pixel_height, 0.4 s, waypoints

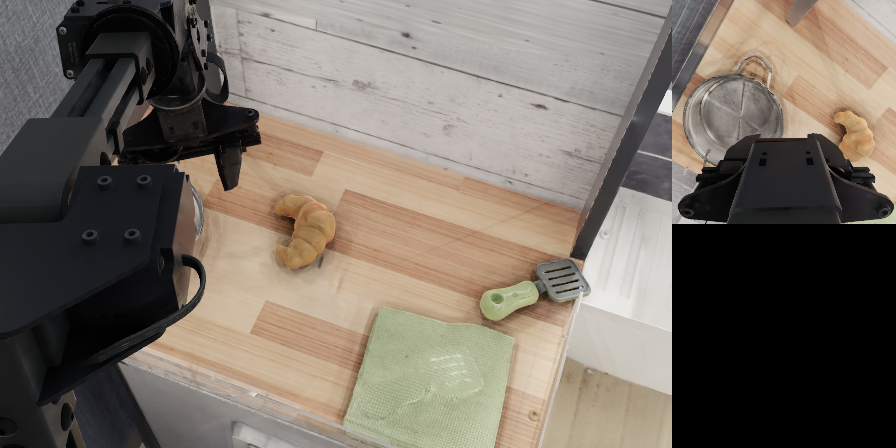R -102 515 377, 1 100 1, 97 -1 24, 34. Camera 590, 0 84 55, 100 0 0

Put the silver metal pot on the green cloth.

R196184061499502501499
